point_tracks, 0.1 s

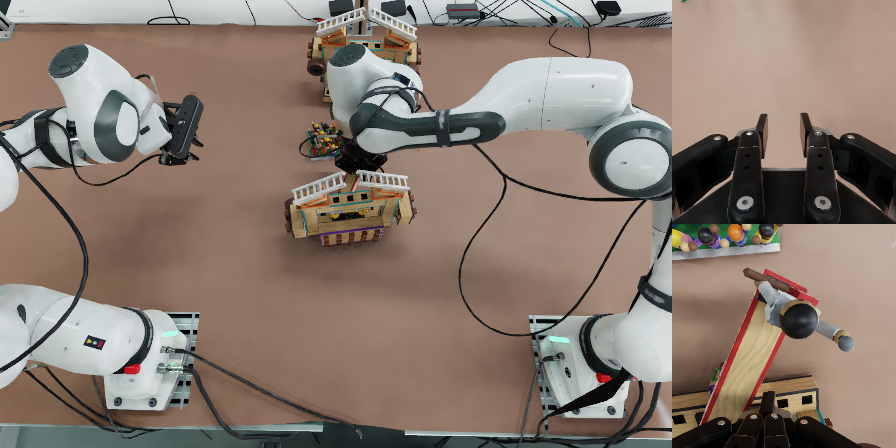R 70 -118 1026, 14 52 84, 99 -8 -11, 0. L -330 -172 945, 22 22 95, -26 95 -16, 31. Camera 1044, -1 -33 -95
0: (359.2, 145.2, 0.925)
1: (359.4, 177.9, 1.027)
2: (367.4, 177.2, 1.025)
10: (162.9, 127.5, 0.831)
11: (191.6, 160.5, 0.941)
12: (198.4, 140.4, 0.949)

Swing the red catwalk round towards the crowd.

0: (358.1, 143.7, 0.927)
1: (357.8, 176.3, 1.030)
2: (365.7, 175.6, 1.028)
10: (162.9, 127.4, 0.831)
11: (191.6, 160.4, 0.941)
12: (198.4, 140.3, 0.949)
